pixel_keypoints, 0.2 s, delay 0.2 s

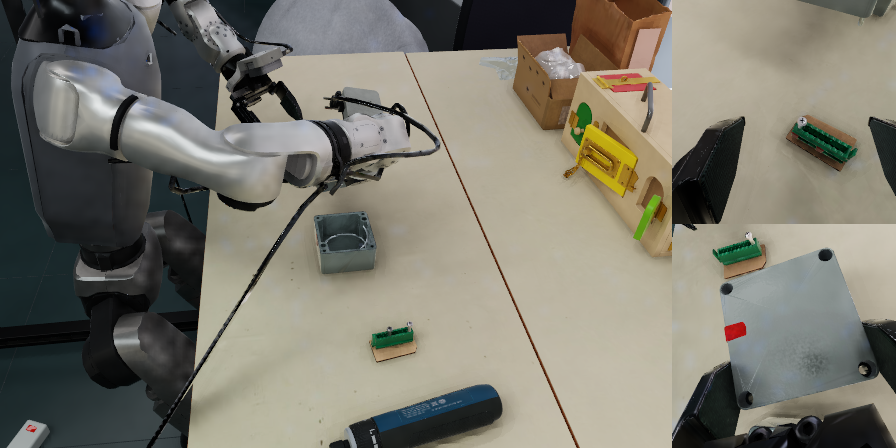R 3 -74 870, -30 13 95, 92 -24 32, 75. L -86 -155 973, 61 79 -6, -67 47 -57, 70. Camera 580, 1 -76 -65

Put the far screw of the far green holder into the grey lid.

R531393500476432503527415497 L400269502423374502466340505
